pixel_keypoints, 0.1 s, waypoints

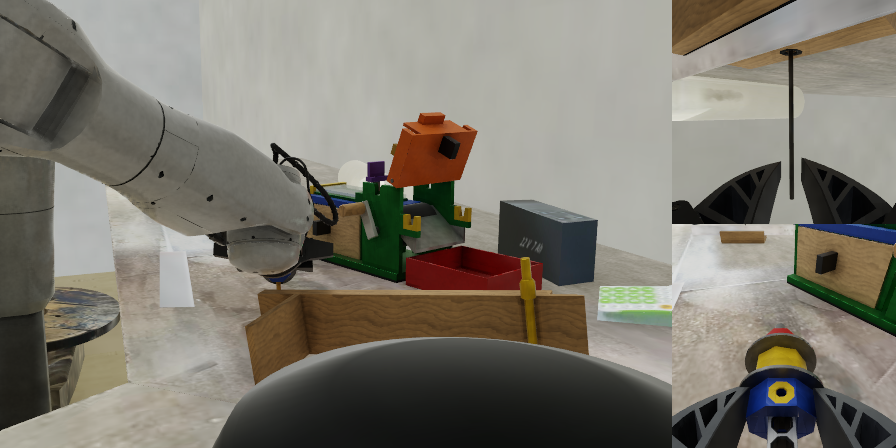R -80 60 984, -2 24 97, 100 0 2, 36. L -234 -124 1573, 65 7 75, -74 -12 66, 23. Camera 294, 0 -98 -19

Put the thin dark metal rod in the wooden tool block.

R436538500427565500457565500 L350404500387414502401416499
